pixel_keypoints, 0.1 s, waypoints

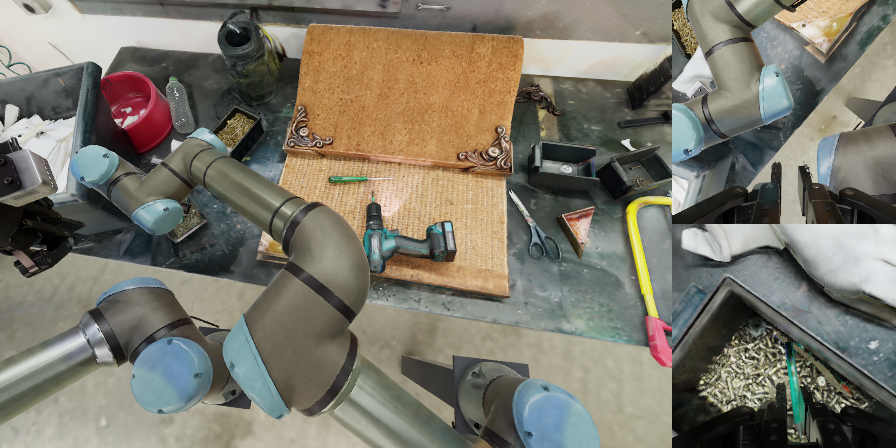R -439 -35 836, 0 22 97, 97 25 -6, 13. L -376 13 419, -9 19 98, 48 87 -12, 16. Camera 767, -6 -37 -93

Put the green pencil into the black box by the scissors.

R322461506340479504353485504 L148487499242532499232495500
